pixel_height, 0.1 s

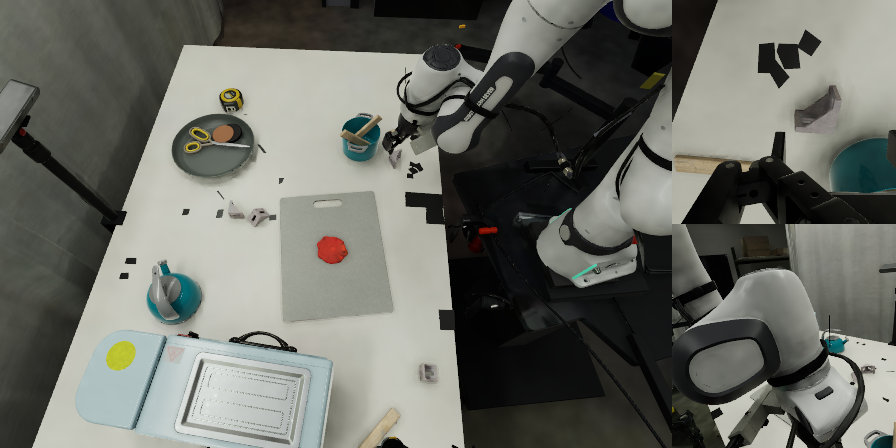R 183 835 706, -8 98 18, -88 2 -48, 75. Camera 930, 0 88 48, 100 0 0

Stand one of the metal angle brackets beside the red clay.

R400143089500505502501
